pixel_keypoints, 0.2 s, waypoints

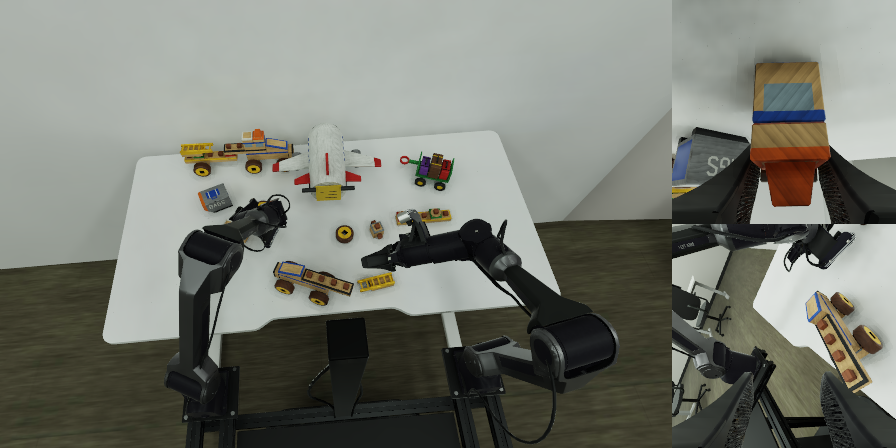R 76 76 847, -89 21 41, 41 -4 91, 45. L -295 10 1108, -67 15 73, -33 82 -47, 38. Camera 1007, -1 -50 -87

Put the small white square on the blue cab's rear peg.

R590537500529556496540550503 L416492491391514494398492490
